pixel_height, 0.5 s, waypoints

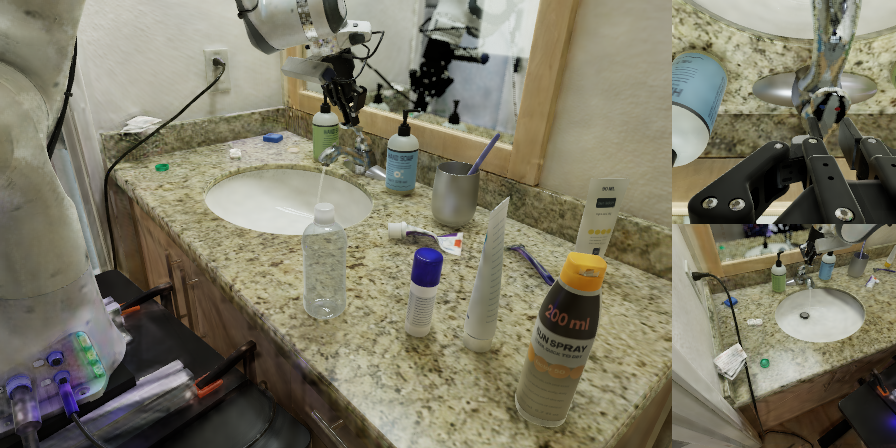R 37 258 1050, 27 94 22, -62 -1 78, 20. Camera 400, 0 45 89, 100 -1 0

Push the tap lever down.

R344131119498501500486
